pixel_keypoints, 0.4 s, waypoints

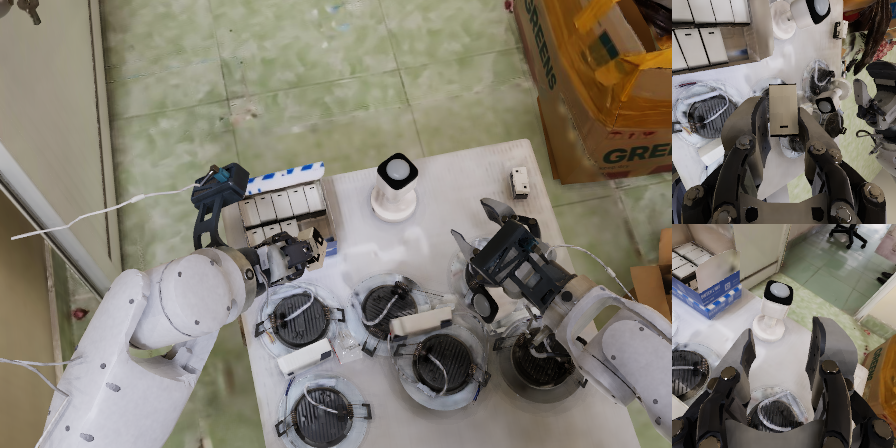R 168 -4 1048, -65 -61 44, 68 -73 -1, 44. L -38 30 1005, 50 -20 84, 78 -31 -54, 23. Camera 1128, 0 -37 -93

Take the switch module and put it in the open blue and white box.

R711552511638485539684450545 L432586531474525542453527527
